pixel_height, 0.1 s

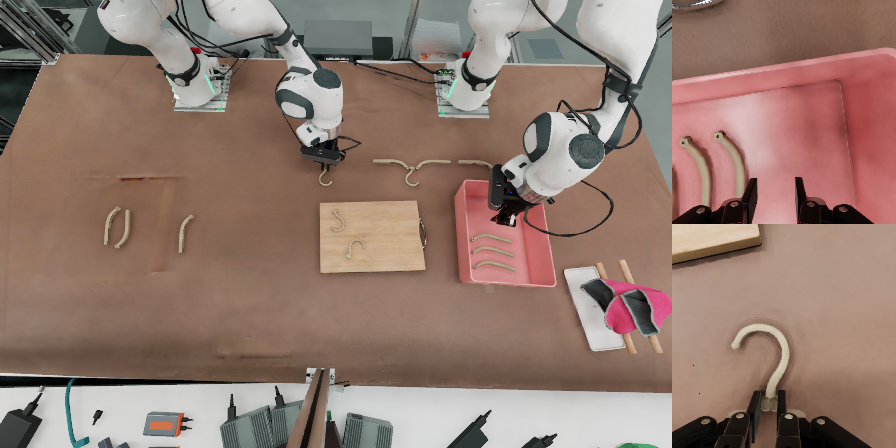R -32 914 522, -3 99 -15, -98 0 20, 17. L 501 844 317, 0 100 1, 22 -1 98, 35. Camera 932, 0 95 32, 100 0 0

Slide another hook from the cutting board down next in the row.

R325165020501500500483 L499226065499505500501
